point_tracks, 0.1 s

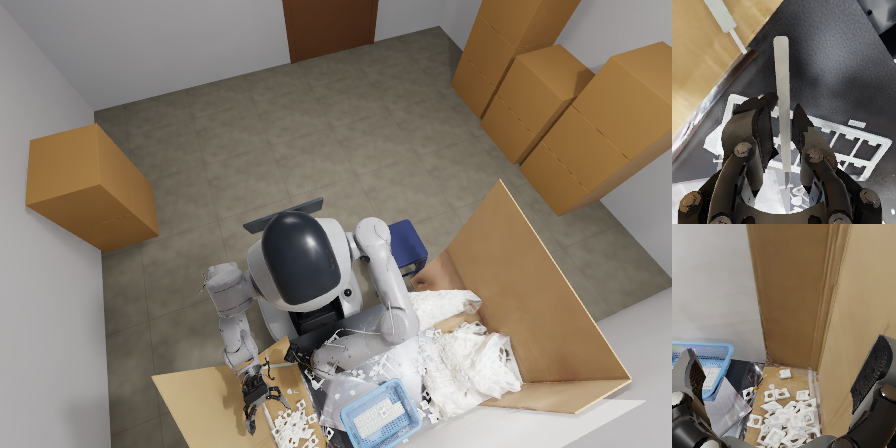R -196 615 976, 53 75 -40, -85 48 -23, 121. L -106 562 1324, -31 33 89, 36 -83 43, 11. Camera 1479, 0 -47 -89
0: (255.7, 386.3, 1.024)
1: (292.4, 409.4, 0.992)
2: (251.6, 437.8, 0.959)
10: (318.2, 359.6, 1.217)
11: (312.2, 354.5, 1.330)
12: (309.3, 361.9, 1.317)

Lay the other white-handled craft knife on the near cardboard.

0: (255.7, 386.3, 1.024)
1: (292.4, 409.4, 0.992)
2: (251.6, 437.8, 0.960)
10: (310.3, 362.7, 1.212)
11: (303.7, 359.8, 1.321)
12: (302.4, 364.9, 1.312)
